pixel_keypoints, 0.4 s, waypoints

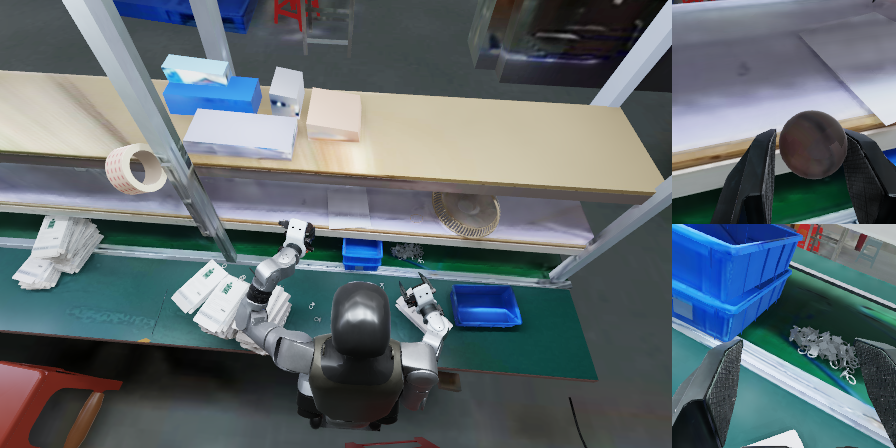R 235 177 1083, -31 -69 65, 91 -41 0, 62. L -84 9 1033, 29 -56 77, 95 27 -16, 33. Camera 1125, 2 -55 -83

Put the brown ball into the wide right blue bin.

R586635489554595484571574463 L464568493496537474485526480
